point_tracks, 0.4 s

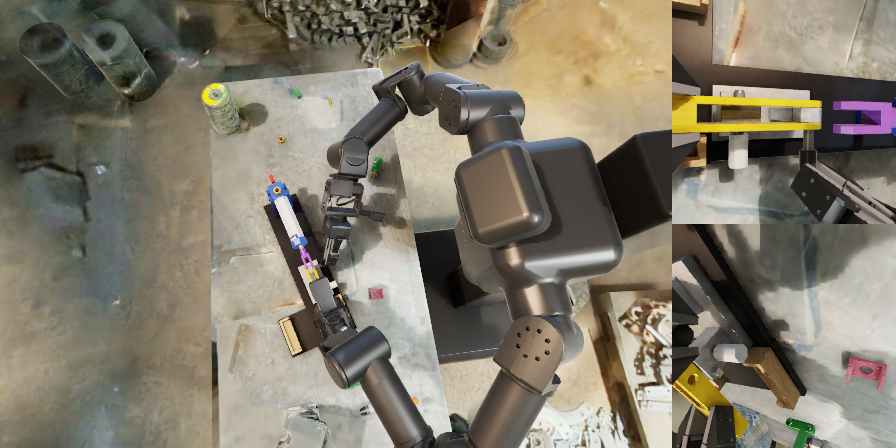R -18 98 1158, -19 91 36, 29 40 -87, 16. L -26 223 1107, -19 -13 97, 91 -39 12, 27. Camera 1220, 0 -31 -95
0: (338.1, 219.6, 1.115)
1: (328.0, 255.6, 1.174)
2: (331.5, 261.7, 1.143)
10: (334.7, 323.0, 0.991)
11: (334.3, 303.1, 1.110)
12: (318.5, 310.2, 1.104)

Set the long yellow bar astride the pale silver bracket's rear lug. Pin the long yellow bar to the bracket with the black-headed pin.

0: (336.3, 220.8, 1.115)
1: (326.9, 258.1, 1.166)
2: (328.8, 261.4, 1.149)
10: (334.7, 323.0, 0.991)
11: (334.1, 303.3, 1.110)
12: (318.8, 310.2, 1.105)
